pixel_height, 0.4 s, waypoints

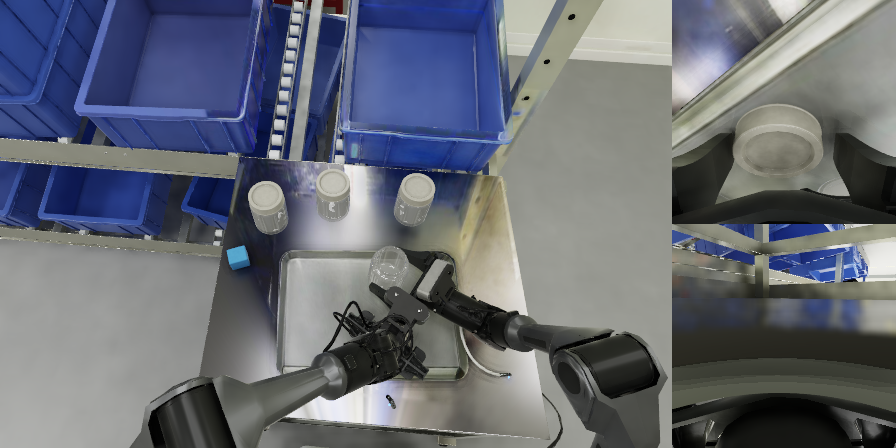R 111 773 313, -81 18 56, -57 1 -82, 85. L 108 795 179, 23 92 31, -80 -1 61, 83. Camera 819, 1 88 48, 100 -1 0

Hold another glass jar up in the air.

R394275045496501498501 L384340053499501500499
